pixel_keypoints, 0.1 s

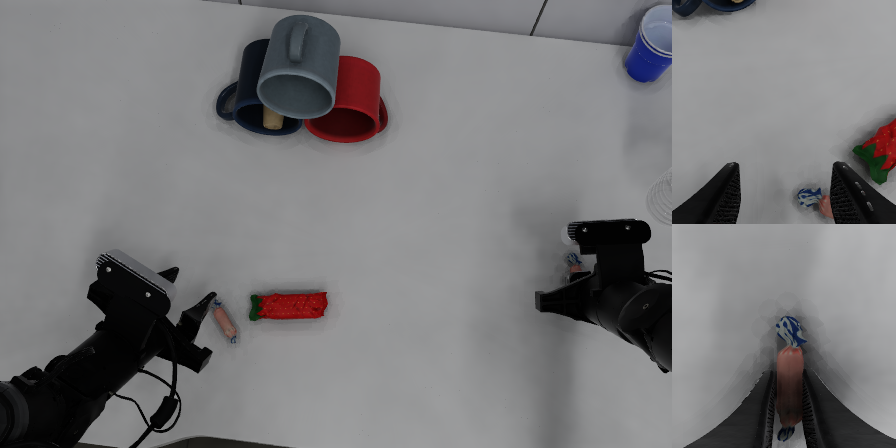R 292 72 886, -3 -10 99, 100 -7 3, 13. L -165 75 826, 41 -41 82, 84 52 -16, 45. Camera 874, 0 -33 -95

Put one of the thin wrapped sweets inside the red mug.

R790616474738587478754585478 L284688502378626501328576502
